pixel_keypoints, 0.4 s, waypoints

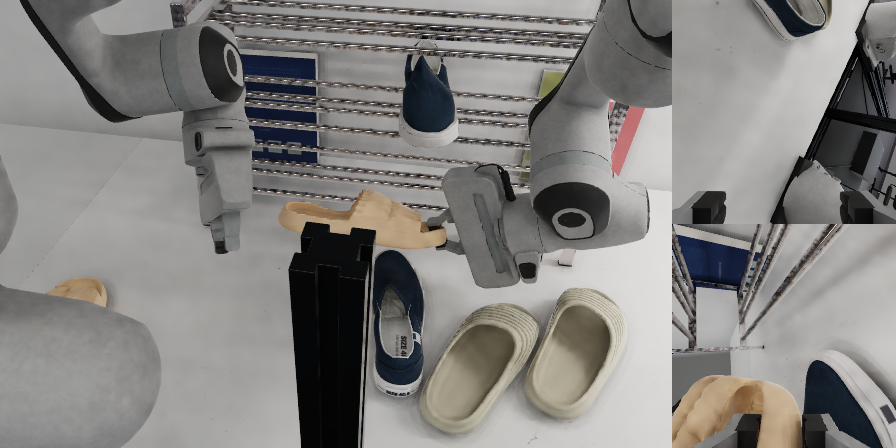R 158 15 903, -86 11 50, 37 81 45, 22. L -144 27 774, 10 99 -6, 34 -9 -93, 65. Camera 704, 0 -77 -64

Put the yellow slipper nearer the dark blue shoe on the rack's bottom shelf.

R689495499609498509612514497 L396376487402514490391510508
